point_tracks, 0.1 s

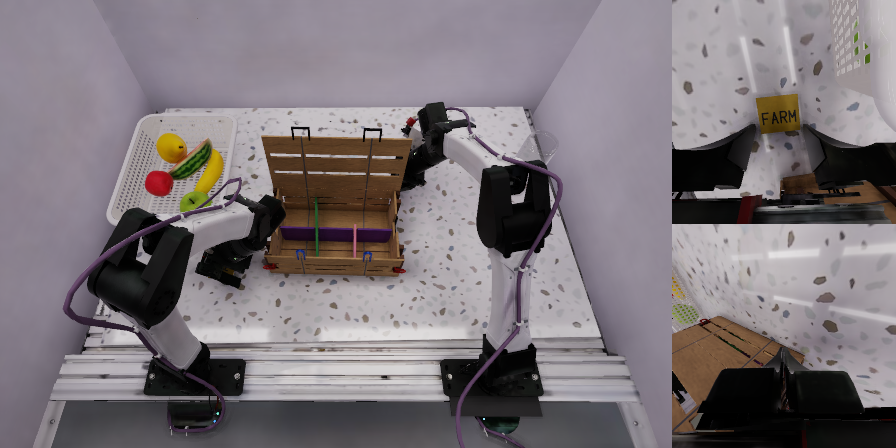R 133 -89 974, -53 25 81, 84 28 46, 0. L -251 97 903, -62 29 72, 16 -86 48, 77. Camera 850, 0 -50 -87
0: (422.4, 171.6, 0.877)
1: (385.5, 187.5, 0.970)
2: (391.7, 190.0, 0.979)
10: (252.9, 252.9, 0.816)
11: (235.0, 246.8, 0.926)
12: (222.9, 284.5, 0.879)

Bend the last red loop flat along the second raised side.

0: (423.6, 173.7, 0.882)
1: (387.6, 190.7, 0.975)
2: (393.8, 193.2, 0.983)
10: (253.3, 253.1, 0.817)
11: (235.6, 246.7, 0.928)
12: (223.4, 284.5, 0.881)
